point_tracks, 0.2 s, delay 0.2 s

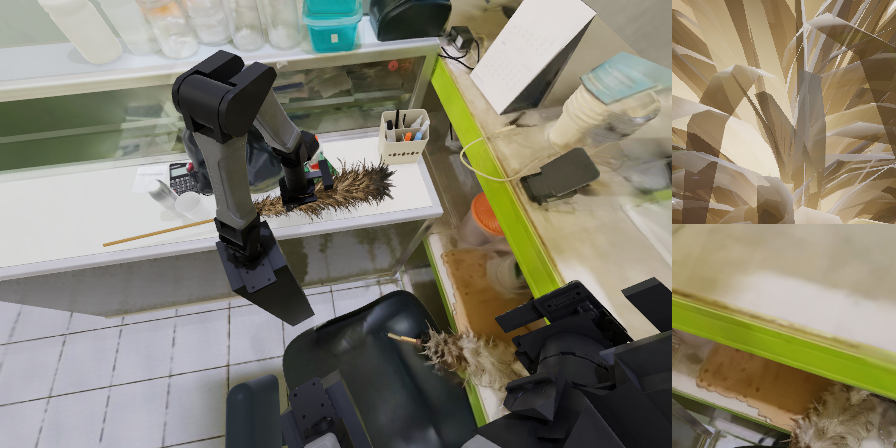R 281 165 359, 67 -3 74, 47 79 -39, 74. L -157 -65 831, -1 46 89, 22 87 -45, 45. Camera 778, 0 -44 -90
0: (531.2, 388.2, 0.270)
1: (515.8, 312.8, 0.378)
2: (569.4, 379.6, 0.341)
10: (279.7, 180.2, 0.724)
11: (287.9, 212.0, 0.816)
12: (285.0, 195.0, 0.845)

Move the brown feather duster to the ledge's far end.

0: (531.1, 388.2, 0.270)
1: (515.7, 312.8, 0.378)
2: (569.3, 379.6, 0.341)
10: (279.0, 177.6, 0.714)
11: (286.7, 203.8, 0.816)
12: (285.7, 198.5, 0.825)
